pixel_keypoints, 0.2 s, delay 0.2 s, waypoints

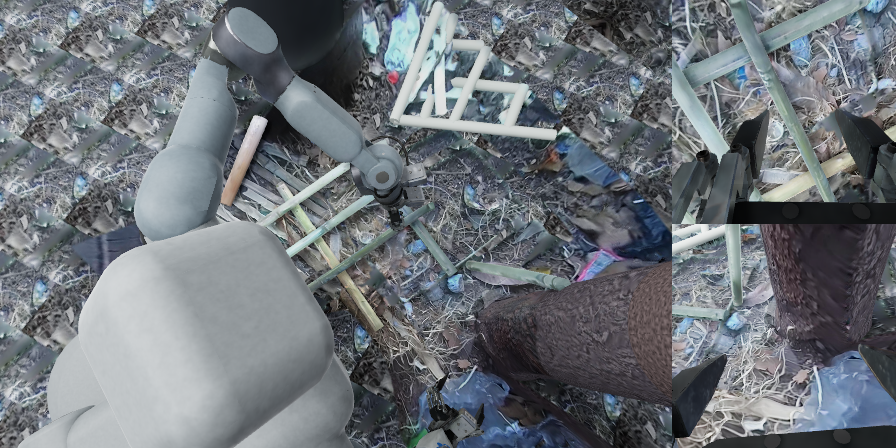R 303 385 1069, 54 -47 70, 75 65 -14, 101. L 160 -9 1203, 23 36 90, 18 90 -41, 53. Camera 1352, 0 -24 -97

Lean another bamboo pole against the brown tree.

L539452520544499524531461520
